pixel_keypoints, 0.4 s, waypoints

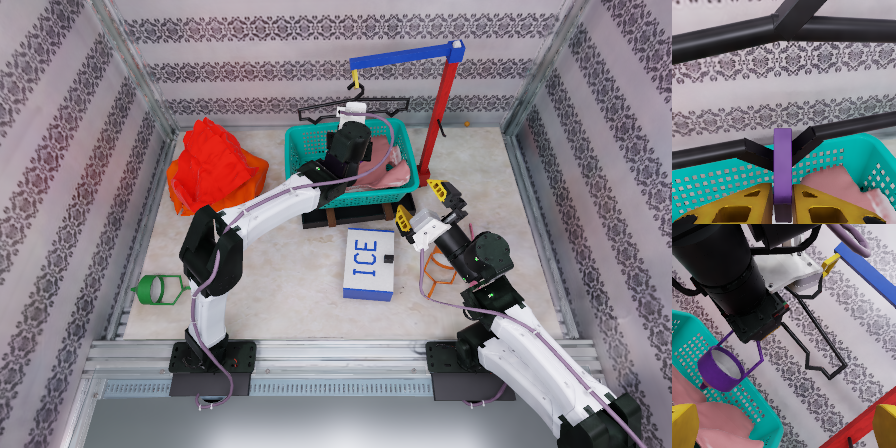R 163 -55 751, -54 -79 29, 62 -61 -50, 75. L 41 -230 882, 14 -71 69, 99 11 -8, 7. Camera 945, -2 -50 -87

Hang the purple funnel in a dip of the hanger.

R614537521567488526582460551 L512399499527356498507353499
